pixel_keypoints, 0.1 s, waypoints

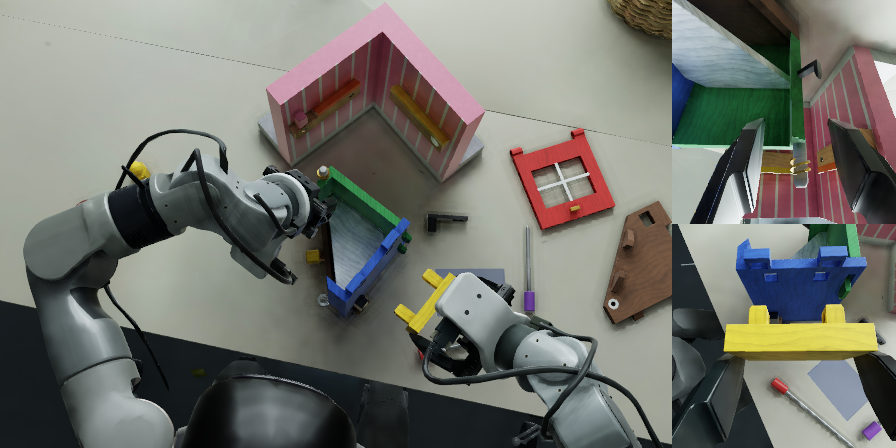R 110 95 780, -55 -24 80, 62 -75 20, 71. L -28 -34 837, 32 -16 93, -78 -60 17, 42. Camera 936, 0 -25 -97

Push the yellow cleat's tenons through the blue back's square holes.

R659675535568642536595590526 L435478500454432500499482500
